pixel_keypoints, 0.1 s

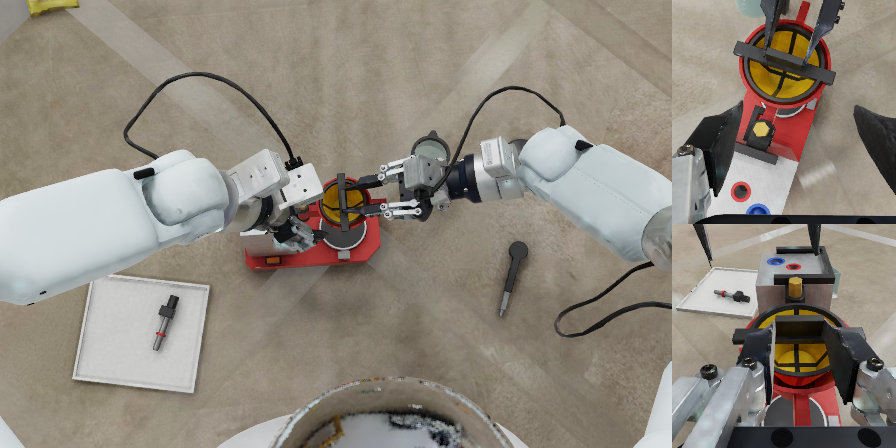R 18 -35 1307, -94 16 30, -8 -96 27, 30. L -29 -18 1270, 47 4 88, 37 90 -23, 70. Camera 1435, 0 -25 -97

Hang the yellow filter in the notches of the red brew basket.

R593445503514476506512457500 L434474500490522501469440500
